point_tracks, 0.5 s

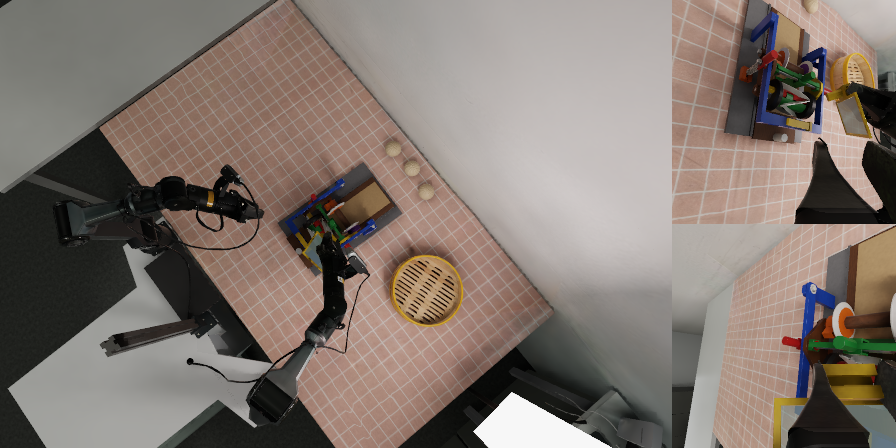R -11 47 1223, -5 -77 64, 47 55 69, 40. L -209 -36 1136, 73 15 67, 53 48 -69, 29. Camera 1400, 0 -14 -99
0: (333.8, 276.3, 1.146)
1: (327.0, 235.0, 1.203)
2: (336.9, 245.9, 1.244)
10: (214.9, 201.9, 1.056)
11: (260.4, 214.9, 1.119)
12: (252.9, 206.3, 1.153)

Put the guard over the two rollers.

0: (319.5, 279.6, 1.135)
1: (307.5, 241.5, 1.196)
2: (310.7, 244.5, 1.212)
10: (210.8, 211.6, 1.060)
11: (256.5, 224.6, 1.121)
12: (251.6, 211.3, 1.150)
